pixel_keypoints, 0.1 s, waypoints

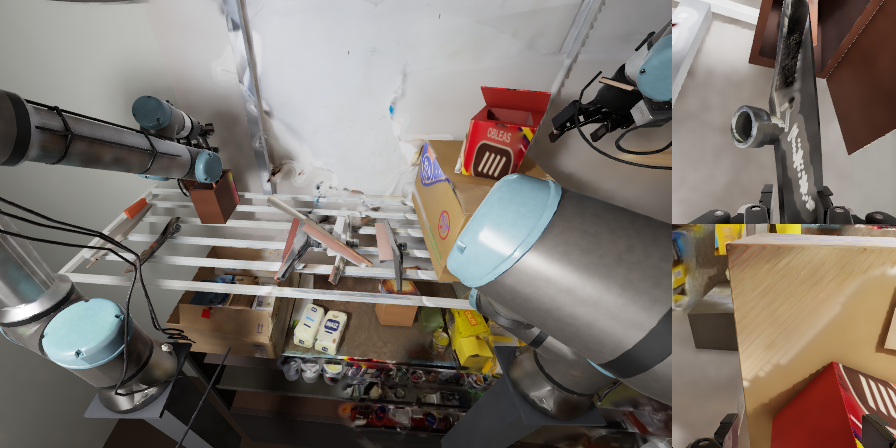R 540 -195 634, 4 36 93, -100 0 4, 88. L -461 -303 947, -10 -14 99, -98 18 -7, 33. Camera 679, -1 -76 -65

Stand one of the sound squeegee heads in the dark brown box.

L353364512365374512371373510
